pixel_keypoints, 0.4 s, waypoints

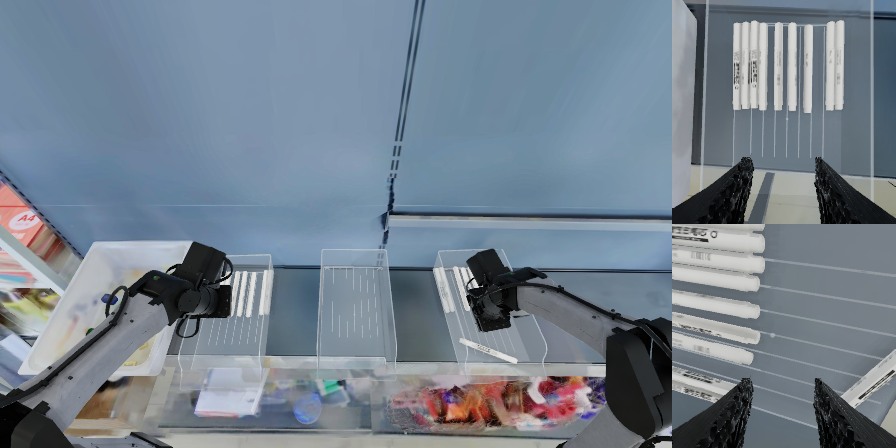R 366 235 890, 11 46 88, 17 86 -47, 43. L -271 185 806, -2 28 96, 100 -3 2, 44. Camera 890, -1 -65 -76

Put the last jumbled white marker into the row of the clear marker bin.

R659638473646640474653684462 L365614500399618500368620500
